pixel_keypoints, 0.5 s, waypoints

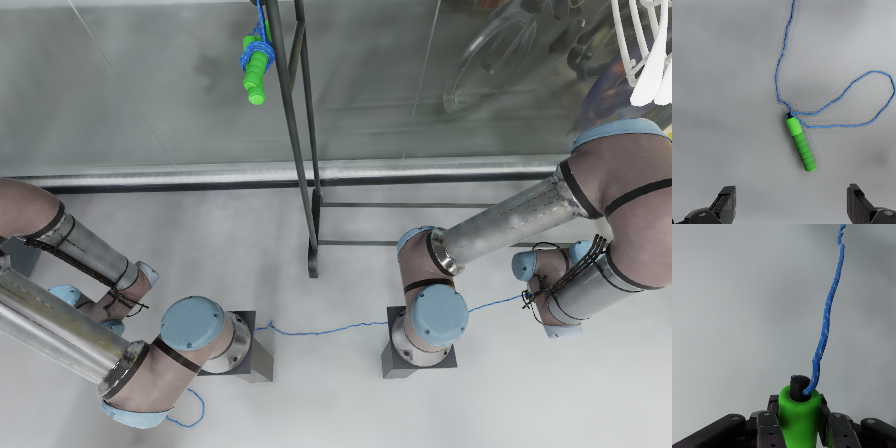R 634 225 1124, 7 49 87, -43 -77 47, 32. L -714 351 1120, -11 54 83, 33 81 -49, 87. Camera 1506, -1 -50 -87

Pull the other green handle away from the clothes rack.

R759593601745614597742606584 L262646500279690498278638502
